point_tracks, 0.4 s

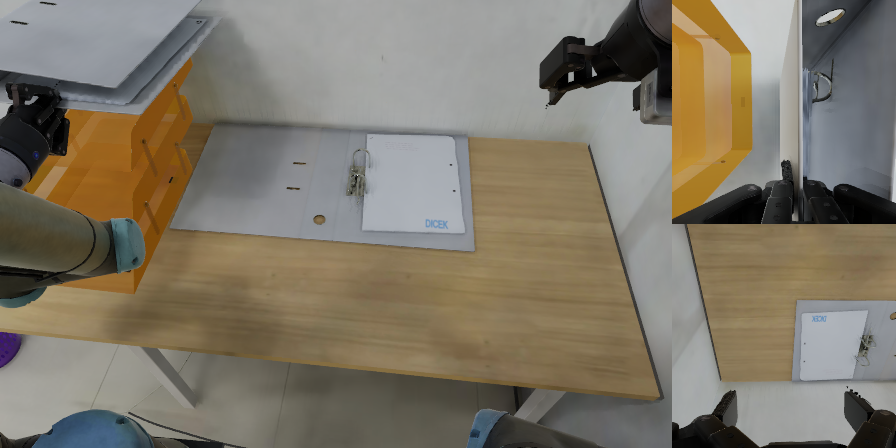R 293 -143 540, 9 17 98, -99 -6 10, 87. L -431 -207 746, 11 -75 65, -4 -66 -75, 5. Camera 774, -5 -62 -78
0: (652.8, 40.9, 0.422)
1: (642.8, 100.2, 0.534)
2: (544.4, 96.9, 0.545)
10: (21.6, 141.4, 0.667)
11: (59.1, 86.1, 0.736)
12: (66.5, 99.8, 0.755)

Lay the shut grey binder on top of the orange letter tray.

10: (9.4, 165.7, 0.722)
11: (41.4, 110.0, 0.788)
12: (47.8, 119.6, 0.804)
